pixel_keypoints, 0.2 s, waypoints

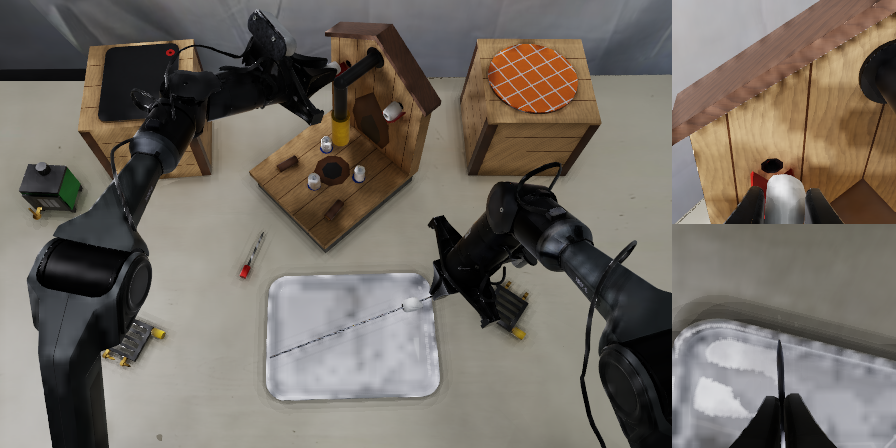R 153 97 814, -27 53 80, 36 83 -43, 2. L -18 -224 816, 77 -33 55, 57 73 -37, 14. Camera 852, -1 -45 -89

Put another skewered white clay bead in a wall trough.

R644540493602592494608607496 L421293505496281506485262504
